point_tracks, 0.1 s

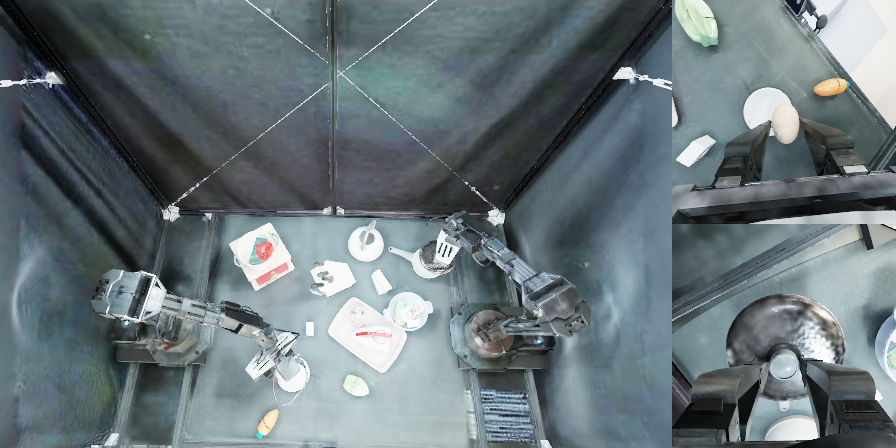R 324 92 1208, 1 47 88, -44 79 -42, 26. L -155 423 1098, 21 77 60, -69 55 -47, 39. Camera 1246, 0 -45 -89
0: (448.6, 236.3, 1.103)
1: (441.6, 247.4, 1.218)
2: (436.8, 259.3, 1.199)
10: (268.4, 347.7, 1.027)
11: (273.9, 379.7, 1.085)
12: (289.4, 364.6, 1.112)

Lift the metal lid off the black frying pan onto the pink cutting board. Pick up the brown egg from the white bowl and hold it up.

0: (449.2, 234.9, 1.099)
1: (440.9, 248.1, 1.211)
2: (437.9, 255.3, 1.200)
10: (268.5, 346.8, 1.021)
11: (277.0, 377.0, 1.083)
12: (288.1, 366.1, 1.102)
